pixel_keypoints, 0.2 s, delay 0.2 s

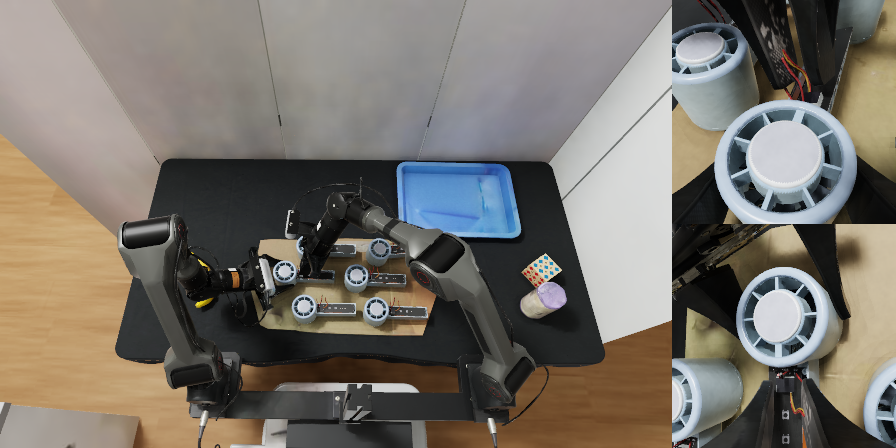R -79 111 1012, -44 69 58, 1 -64 77, 13. L -129 131 1040, 80 -1 59, 31 86 -40, 59. Camera 1013, 0 -46 -89

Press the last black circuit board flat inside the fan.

R492521502470578498471560504 L406584501451587509448568494
